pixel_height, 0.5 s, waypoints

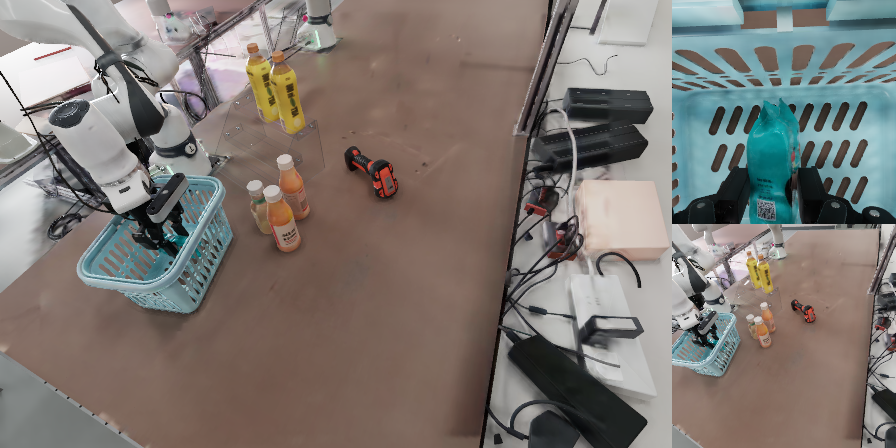R -461 625 520, 7 100 -2, -22 0 -97, 36. Camera 718, -8 75 65, 99 11 0

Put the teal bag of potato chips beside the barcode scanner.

R155187259501500500499
